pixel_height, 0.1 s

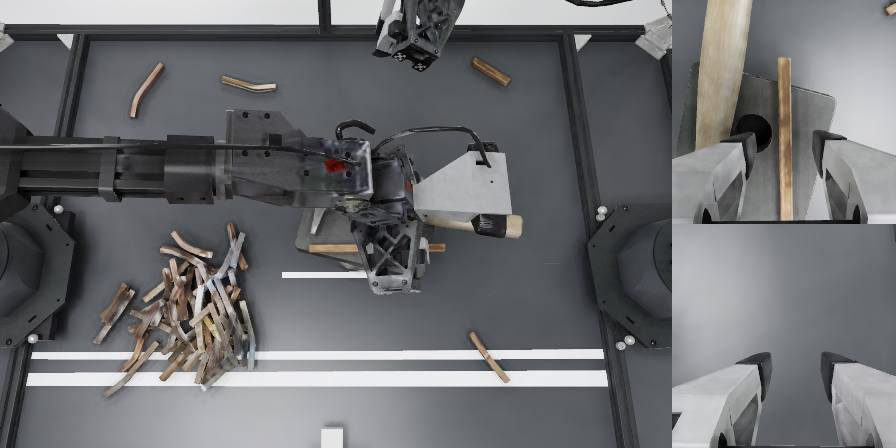R 54 544 422, -50 86 7, 14 0 99, 27. L 84 555 152, 35 94 0, 0 0 -100, 32. Camera 704, -1 96 29, 100 1 0

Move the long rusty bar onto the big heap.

R380040160500500500501 L405238147
